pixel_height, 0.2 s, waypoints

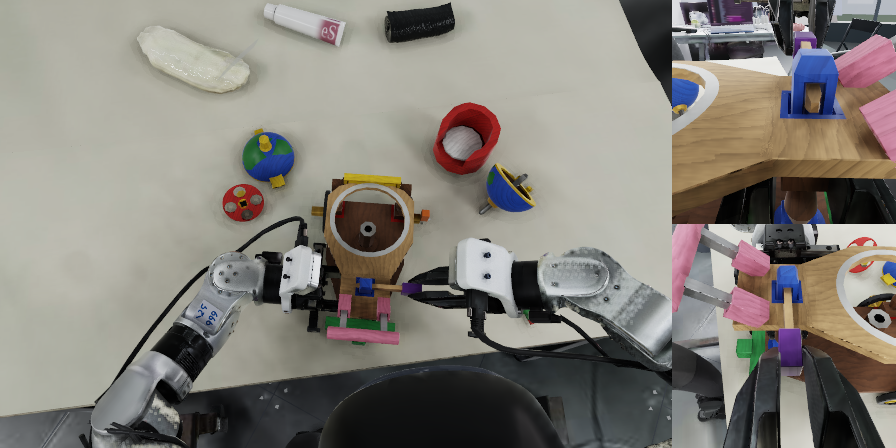R 94 542 137, -85 51 10, 10 -1 99, 12. L 46 578 143, 100 -1 -8, -8 0 -100, 22. Camera 686, 0 93 37, 100 0 0

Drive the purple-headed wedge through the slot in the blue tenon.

R407290142499501499488 L374294108500501501478
